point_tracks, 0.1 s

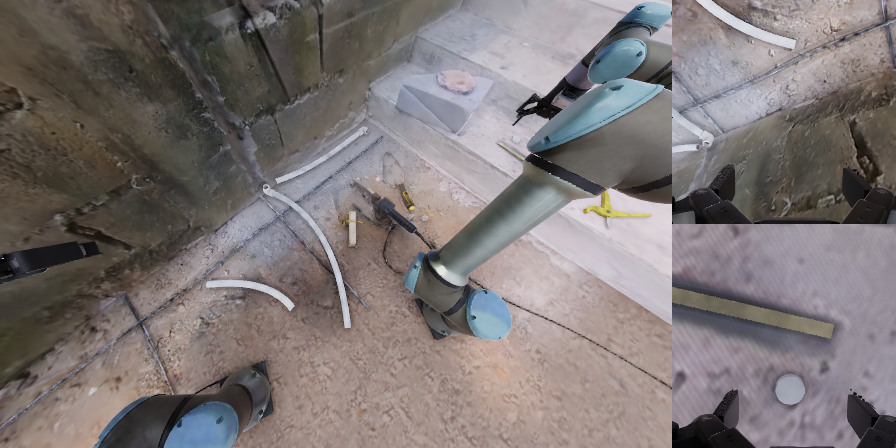R 726 -360 721, -1 40 92, -76 -60 25, 87. L -454 55 316, -16 -9 98, -95 29 -12, 87. Camera 753, 0 -39 -92
0: (559.9, 98.6, 0.610)
1: (539.8, 136.9, 0.707)
2: (511.6, 123.7, 0.734)
10: (-77.6, 286.6, 0.198)
11: (29.1, 266.6, 0.309)
12: (101.0, 246.7, 0.323)

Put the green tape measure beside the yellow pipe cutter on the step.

0: (560.7, 98.1, 0.608)
1: (540.5, 136.5, 0.705)
2: (512.1, 123.3, 0.732)
